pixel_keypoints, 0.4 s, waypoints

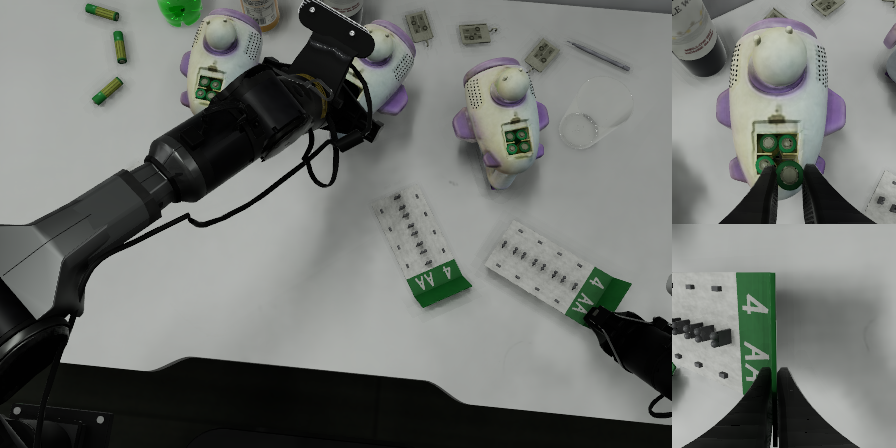R 323 116 791, -27 -29 92, 75 53 39, 1. L 6 -151 742, 31 -26 91, 84 53 -13, 12. Camera 863, 0 -25 -97

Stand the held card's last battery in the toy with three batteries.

R843709553756639536761648536 L468318496513309497498295495
